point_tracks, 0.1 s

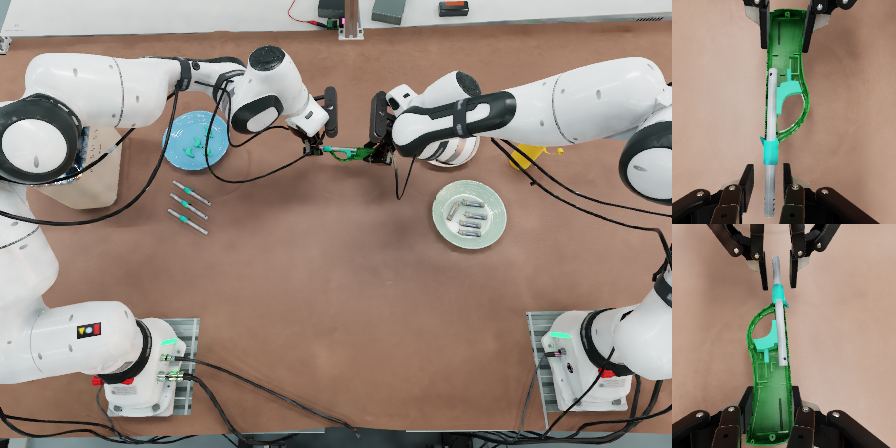R 88 -194 1091, -51 24 83, 8 -94 32, 38. L -49 -209 1092, 25 31 92, 1 95 -33, 30. Camera 1050, -2 -32 -95
0: (396.6, 134.1, 0.992)
1: (367.9, 162.1, 1.082)
2: (369.1, 143.3, 1.100)
10: (303.9, 123.4, 0.982)
11: (318.1, 155.5, 1.084)
12: (318.2, 139.3, 1.100)

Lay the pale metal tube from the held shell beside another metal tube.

0: (396.7, 134.2, 0.992)
1: (368.4, 156.1, 1.088)
2: (368.8, 149.4, 1.095)
10: (302.5, 123.3, 0.977)
11: (315.8, 155.7, 1.080)
12: (315.7, 139.3, 1.096)
